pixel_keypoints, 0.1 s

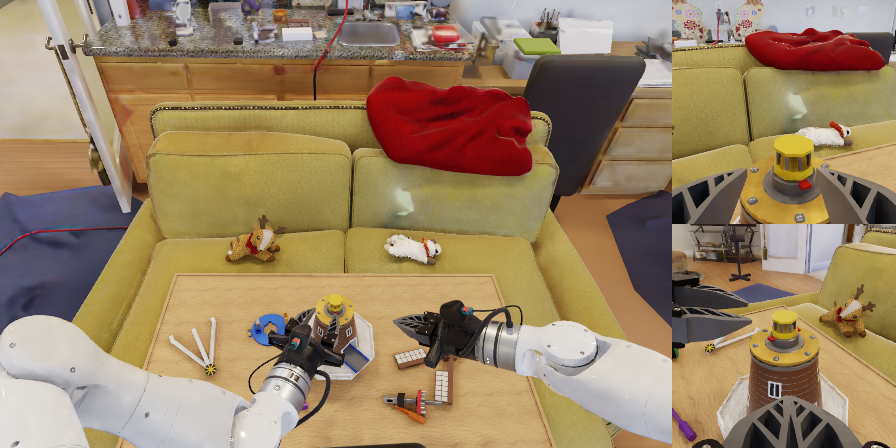R 128 200 869, -83 -7 56, 49 -58 65, 0. L -27 188 892, 33 -50 80, 94 25 -24, 39. Camera 979, 2 -74 -68

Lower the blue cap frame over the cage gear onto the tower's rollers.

R625672500563658500567646500 L451707512484647517460638514
